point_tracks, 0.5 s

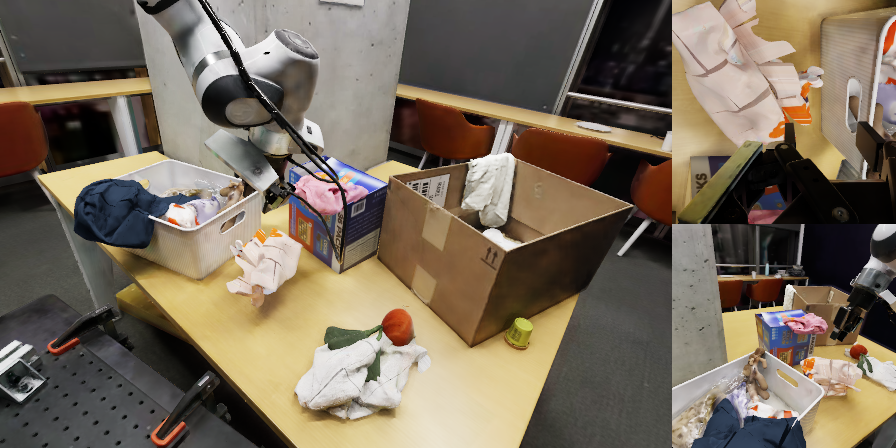R -168 -50 743, -33 60 73, -77 -62 16, 53. Camera 606, 7 -86 -51
0: (267.9, 159.1, 0.655)
1: (269.8, 210.9, 0.737)
2: (244.8, 189.9, 0.749)

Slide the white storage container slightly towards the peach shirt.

0: (238.4, 138.0, 0.704)
1: (253.9, 191.7, 0.776)
2: (229.1, 178.3, 0.797)
